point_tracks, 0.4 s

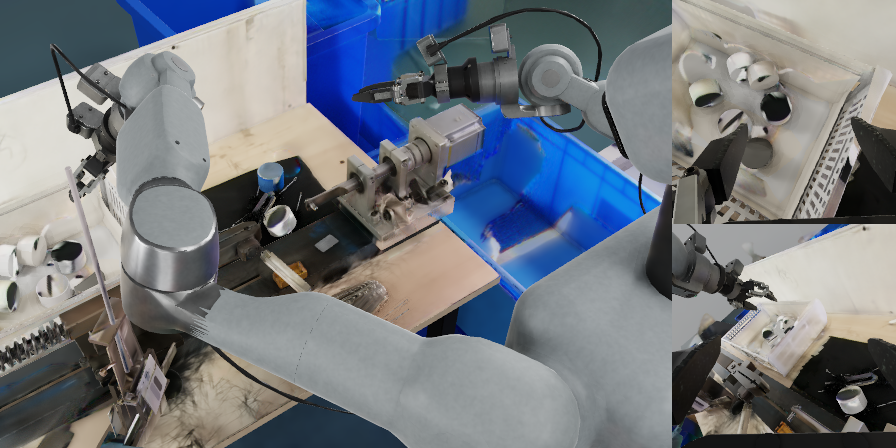R 30 -200 1256, -98 10 16, 13 -26 96, 100. L -393 -65 1282, -52 40 76, 41 -66 63, 74. Camera 1077, 0 -69 -72
0: (432.6, 85.4, 1.236)
1: (350.9, 99.7, 1.198)
2: (359.5, 91.4, 1.314)
10: (112.2, 148.0, 1.191)
11: (106.0, 165.3, 1.311)
12: (70.3, 202.2, 1.253)

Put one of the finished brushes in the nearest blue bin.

0: (393.1, 103.7, 1.224)
1: (312.6, 135.4, 1.197)
2: (325.8, 118.0, 1.309)
10: (112.1, 147.9, 1.191)
11: (106.2, 165.0, 1.312)
12: (70.0, 202.3, 1.252)
